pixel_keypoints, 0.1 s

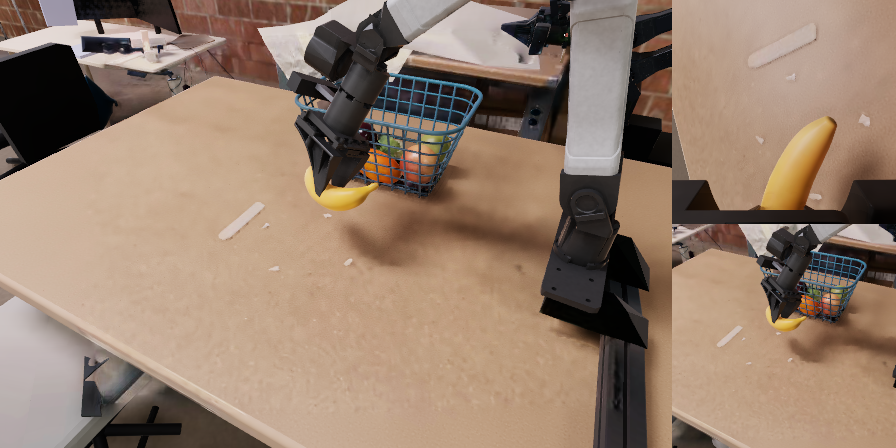R -11 -56 683, -47 75 46, 65 -5 76, 34. Camera 515, -2 -78 -63

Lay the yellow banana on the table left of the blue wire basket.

R525386510481480511488479476
